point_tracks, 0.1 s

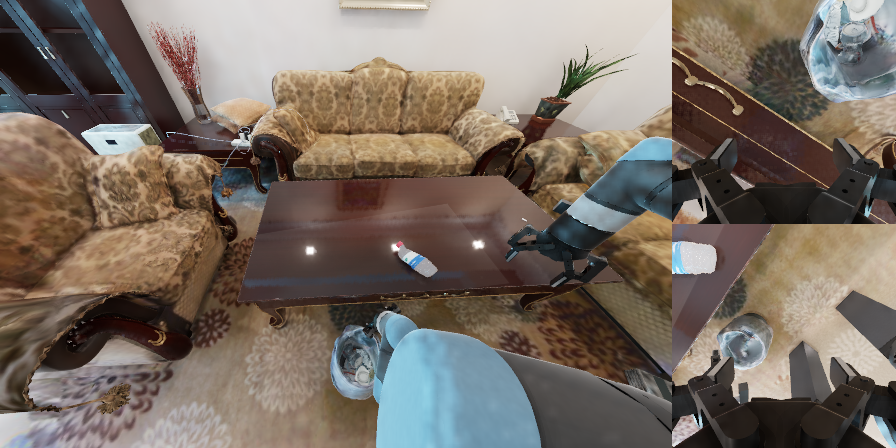R 476 113 478, -15 78 61, 68 53 -51, 85. L 157 351 733, -1 32 95, -80 56 -20, 84. Camera 1285, 1 -69 -72
0: (574.2, 233.6, 0.405)
1: (506.4, 257.0, 0.505)
2: (557.2, 284.8, 0.452)
10: (385.9, 322.8, 0.619)
11: (367.2, 327.0, 0.722)
12: (388.3, 308.6, 0.743)

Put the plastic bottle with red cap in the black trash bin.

0: (574.1, 233.6, 0.405)
1: (506.3, 257.1, 0.505)
2: (557.1, 284.8, 0.452)
10: (400.6, 298.0, 0.657)
11: (380.7, 305.4, 0.761)
12: (400.5, 288.4, 0.781)
